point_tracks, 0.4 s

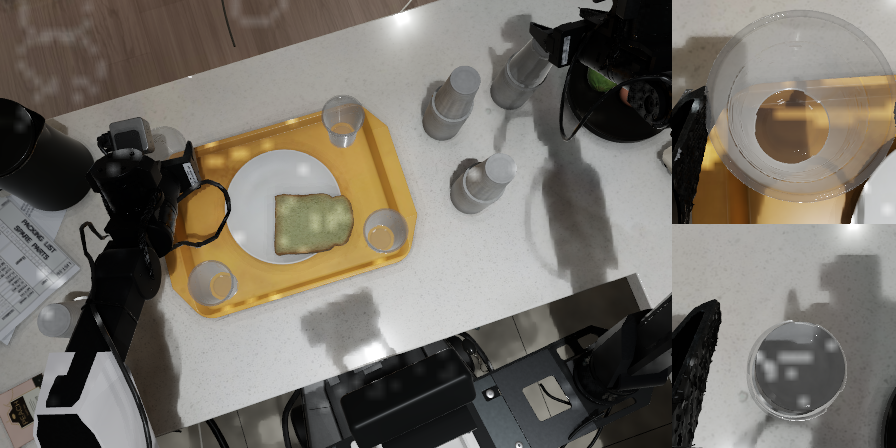R 320 -285 711, -23 -61 76, 96 -29 6, 71. L -253 -105 736, -16 -64 75, 97 -22 2, 70. Camera 865, 0 -17 -99
0: (616.0, 53.1, 0.619)
1: (530.9, 32.2, 0.708)
2: (590.1, 15.6, 0.713)
10: (155.2, 202.1, 0.646)
11: (194.4, 146.2, 0.737)
12: (134.6, 159.6, 0.736)

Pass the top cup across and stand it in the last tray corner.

0: (613.7, 55.5, 0.620)
1: (529.5, 34.2, 0.708)
2: (588.5, 16.6, 0.713)
10: (157.6, 202.6, 0.649)
11: (196.0, 147.8, 0.741)
12: (136.9, 159.9, 0.738)
